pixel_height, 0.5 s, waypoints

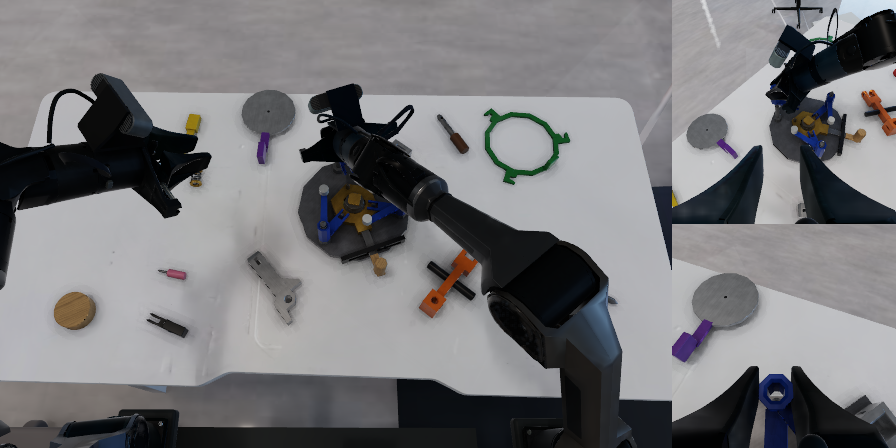R -8 719 477, -26 68 69, 94 1 34, 20. L -179 532 325, 65 57 49, 60 0 -80, 24. Camera 852, -1 92 40, 100 1 0

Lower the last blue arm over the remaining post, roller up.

R338135127498500498480 L193153320500500500501
